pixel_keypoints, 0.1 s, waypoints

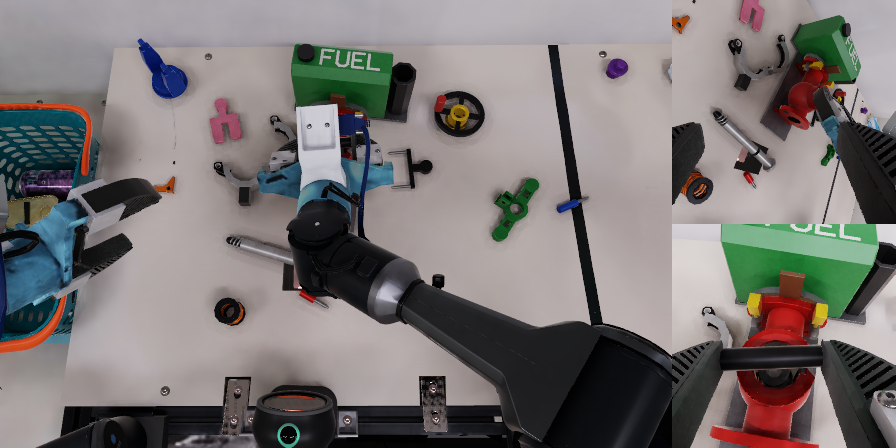R -11 -108 650, 0 -56 83, 100 -7 -4, 64. L -229 -3 527, 48 -40 78, 57 -53 -63, 93. Camera 709, -1 -28 -96

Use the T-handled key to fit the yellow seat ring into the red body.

R490438441475373447506368449 L192572500315452497284535502
